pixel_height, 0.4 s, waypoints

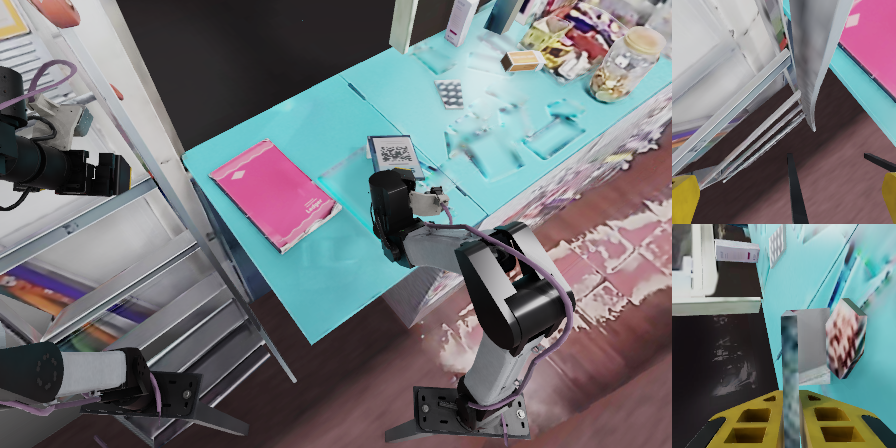R 161 710 534, 27 33 90, 0 94 -34, 6. L -379 527 384, 3 89 46, 100 -2 -3, 94. Camera 827, 2 86 50, 100 -2 0

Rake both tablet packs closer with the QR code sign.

R409183134494507497494 L089179300
